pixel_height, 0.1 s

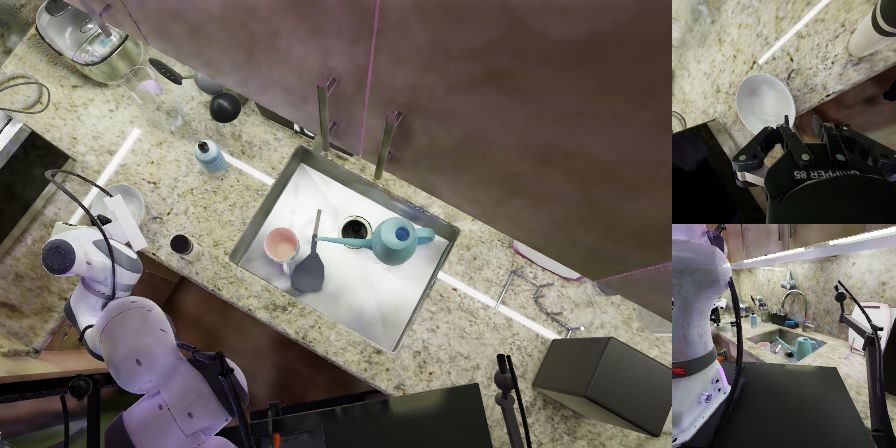R -552 1277 267, -7 95 30, 43 30 -85, 43. Camera 1372, 0 97 23, 100 0 0

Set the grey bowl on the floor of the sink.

R122238093500502500501
